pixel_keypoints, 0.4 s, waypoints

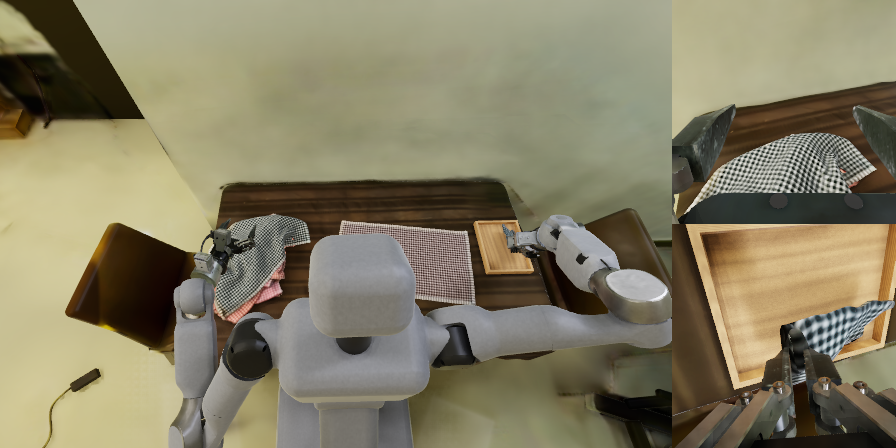R 661 92 1260, 13 22 97, -4 -97 23, 12. L -305 -3 1137, 24 -68 70, 97 23 -12, 88. Camera 1214, 1 -51 -86

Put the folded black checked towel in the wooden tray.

R685541533673553531672545528
